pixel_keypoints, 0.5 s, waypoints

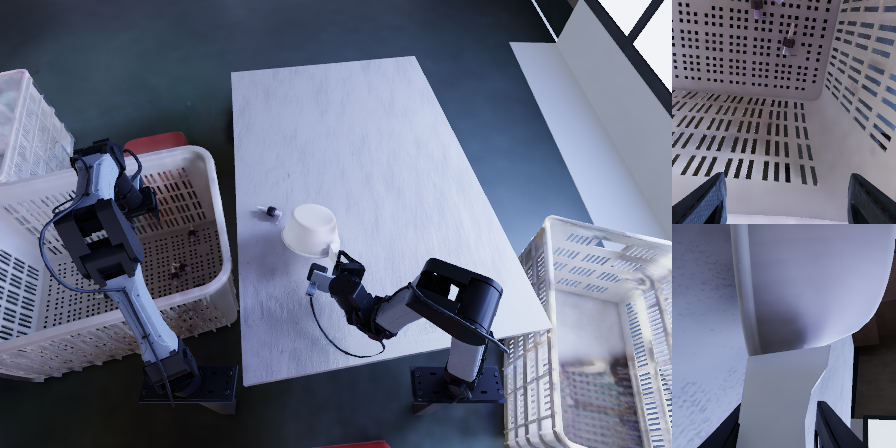R 11 93 962, -21 -60 77, 24 -80 -55, 32. L -513 -10 985, -3 53 85, 91 -33 24, 61. Camera 1344, 2 -55 -83

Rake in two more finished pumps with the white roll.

R516601491505555484506547502 L290454500328486501293503499
